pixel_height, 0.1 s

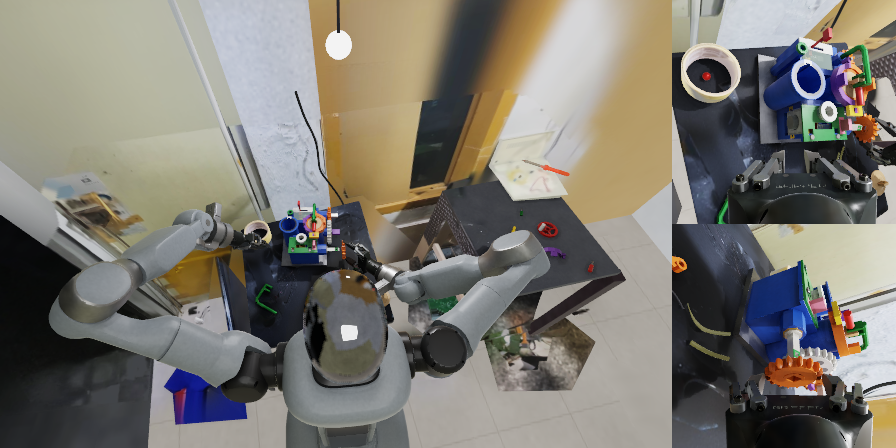R 7 1160 633, -71 27 65, 0 -93 38, 68. L -264 1052 590, 48 84 27, 87 -49 -3, 24. Camera 1247, -2 84 54, 100 2 0

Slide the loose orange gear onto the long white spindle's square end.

R344250087500500501483 L265246195500500500501
